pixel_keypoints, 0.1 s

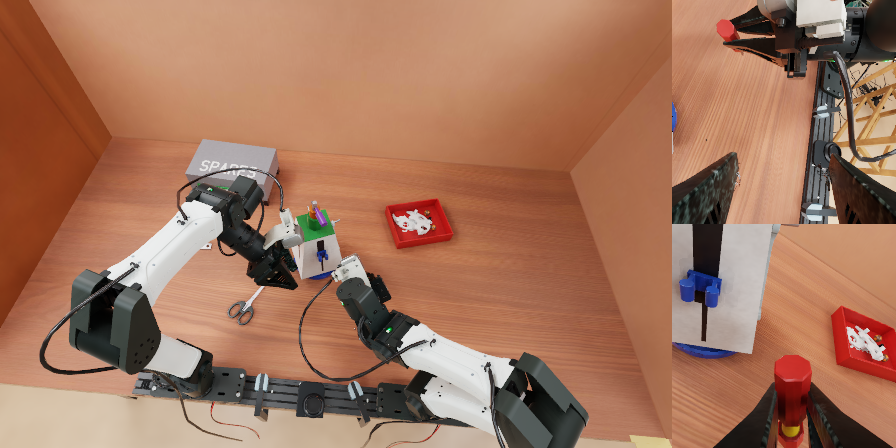R 56 121 865, -7 -44 89, 89 -44 -15, 17. L -93 109 768, 69 60 41, 10 49 -87, 58. Camera 920, 2 -55 -83

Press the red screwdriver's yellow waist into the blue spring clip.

R508641480493581465503578473 L400529522451584497459541484
